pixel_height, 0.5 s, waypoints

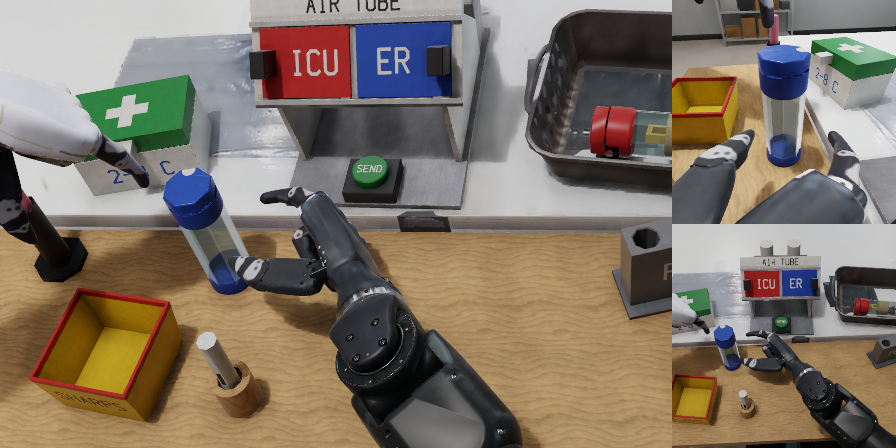R -222 641 531, -91 25 34, 35 0 94, 64, tips 9 83 168, 8 160 176, -5 102 119, -25 104 120, -43 106 119. L -341 554 510, -15 98 -11, 81 19 56, 88, tips -18 70 167, -19 172 172, -2 100 118, 18 103 120, 36 106 119. Camera 693, -17 76 63, 98 22 0

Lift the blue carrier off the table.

R213239039500500500505t500500500i500499500 L078212139500500500505t500500500i500499500
